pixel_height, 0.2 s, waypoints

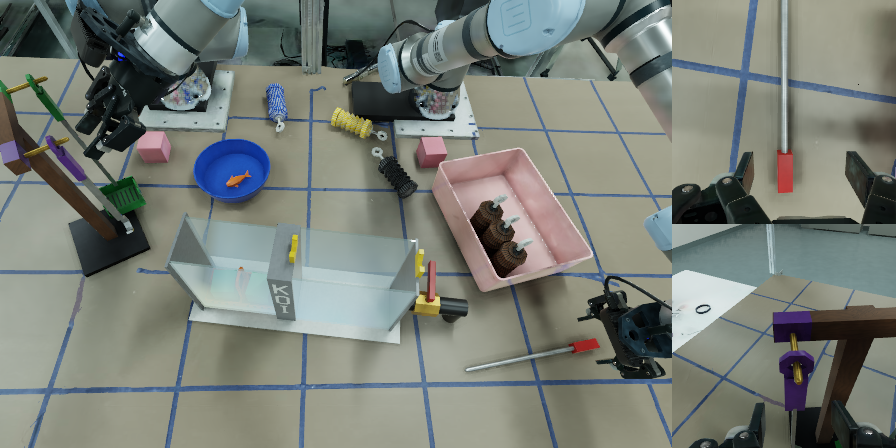R -349 447 391, -70 58 -42, -51 0 86, 55. L 532 681 157, -7 99 9, -20 -10 97, 74. Camera 796, 6 87 50, 100 -7 0

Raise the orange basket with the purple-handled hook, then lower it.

R084146341500500500501 L592340115500500500501
